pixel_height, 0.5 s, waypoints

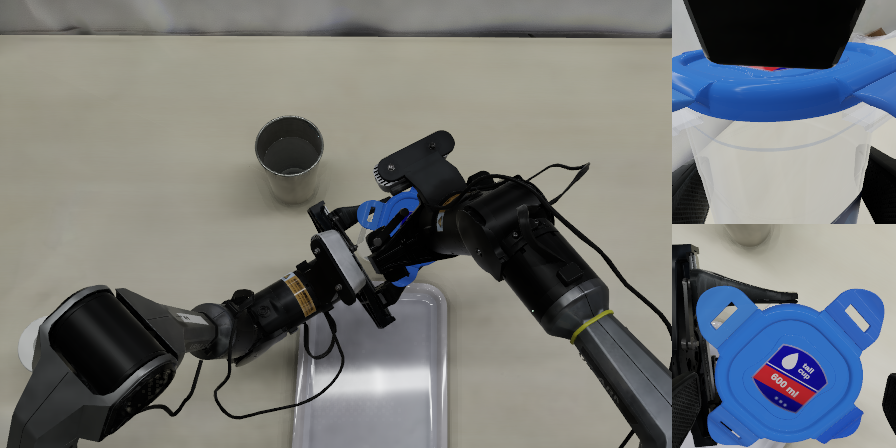R 93 775 309, -21 91 35, 86 0 50, 98. L 75 853 327, 82 7 56, 52 30 -80, 76. Camera 994, 0 93 37, 100 0 0

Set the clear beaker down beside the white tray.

R419235216471579523501 L398236141500500500474
